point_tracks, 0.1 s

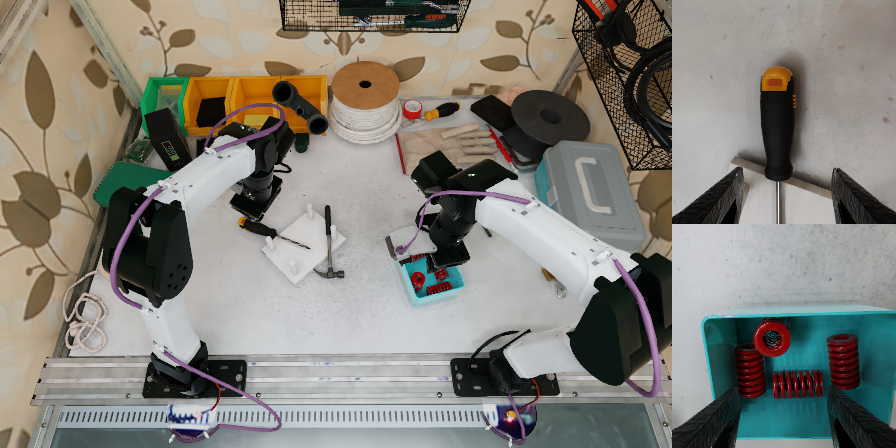R 180 69 775, -11 52 84, -24 -84 49, 45. L -176 -32 875, -20 39 90, 44 -79 43, 46. Camera 840, -4 -48 -87
0: (450.2, 227.6, 0.673)
1: (434.2, 274.1, 0.759)
2: (422.6, 244.9, 0.791)
10: (257.3, 183.4, 0.767)
11: (264.0, 198.1, 0.889)
12: (248.4, 221.1, 0.861)

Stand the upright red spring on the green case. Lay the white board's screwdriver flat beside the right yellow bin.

0: (447.4, 230.5, 0.676)
1: (430.8, 274.8, 0.765)
2: (419.9, 245.7, 0.794)
10: (256.1, 184.6, 0.769)
11: (263.7, 197.0, 0.892)
12: (248.6, 220.4, 0.866)
